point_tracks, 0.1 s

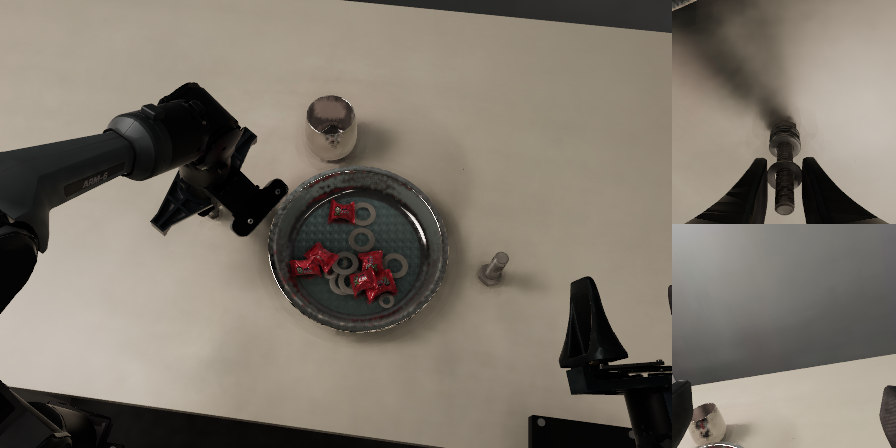R 261 62 514, -7 -92 38, 95 6 31, 100. L -167 -33 776, -17 27 95, -62 72 -32, 18. Camera 741, 0 -42 -91
0: (676.7, 442.6, 0.468)
1: (580.0, 294.5, 0.495)
2: (688.9, 297.0, 0.533)
10: (205.2, 165.4, 0.663)
11: (198.3, 209.1, 0.770)
12: (218.6, 188.6, 0.782)

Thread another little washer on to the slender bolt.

0: (676.7, 442.5, 0.468)
1: (580.0, 294.4, 0.495)
2: (689.2, 296.9, 0.533)
10: (207.3, 168.6, 0.669)
11: (196.8, 214.9, 0.774)
12: (223.4, 187.8, 0.790)
